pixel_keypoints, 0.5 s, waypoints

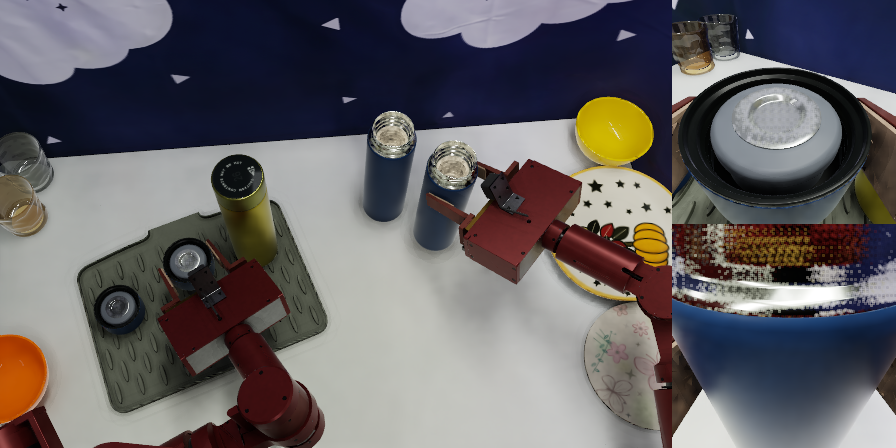R 151 -52 894, -74 -45 50, 64 -70 32, 64. L -194 55 922, -54 -57 62, 82 -52 24, 64. Camera 962, 0 -42 -91

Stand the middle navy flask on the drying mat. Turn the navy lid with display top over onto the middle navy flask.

R695509515605463521624430506 L395649500369548494341573505
